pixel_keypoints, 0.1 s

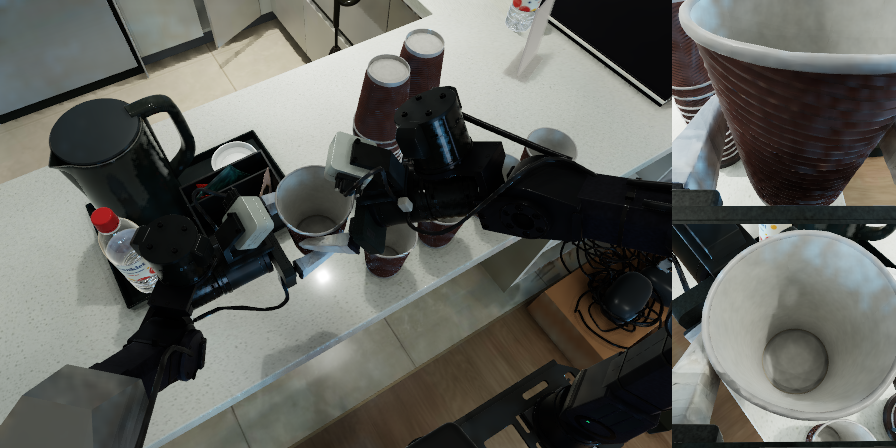R -20 -19 533, -85 11 52, 14 -90 42, 82. L -26 -6 562, 86 -44 25, 50 78 -37, 79. Camera 736, 0 -50 -87

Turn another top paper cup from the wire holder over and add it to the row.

R580452500476531503489421498 L381566495494551493452449498
